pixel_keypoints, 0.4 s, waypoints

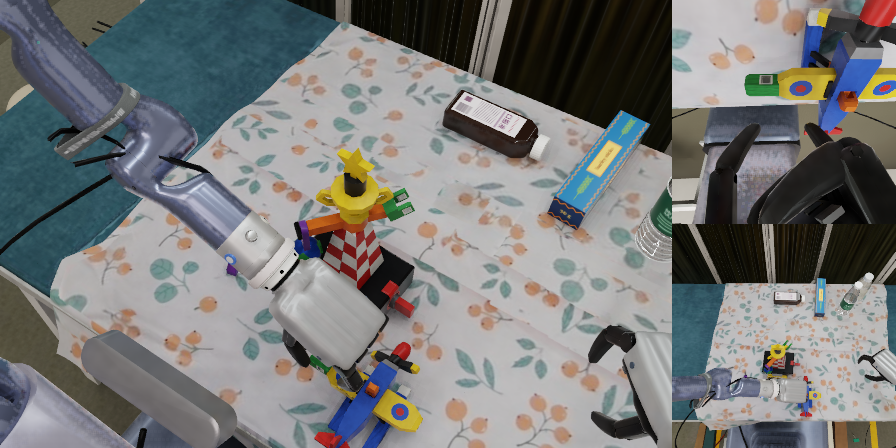R 258 159 684, -58 21 79, 8 -95 31, 46, tips -37 61 130, -37 127 137, -33 84 80, -50 84 71, -68 90 65. L -13 167 784, -24 86 45, 84 41 -34, 38, tips 47 60 130, 50 120 136, 39 83 79, 54 84 68, 70 91 59. Camera 822, 0 -57 -82

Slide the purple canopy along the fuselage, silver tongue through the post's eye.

R871734500761796498758685501t500500500i500500500r500500500 L399478604420614602379605587t500500500i500499500m500500500
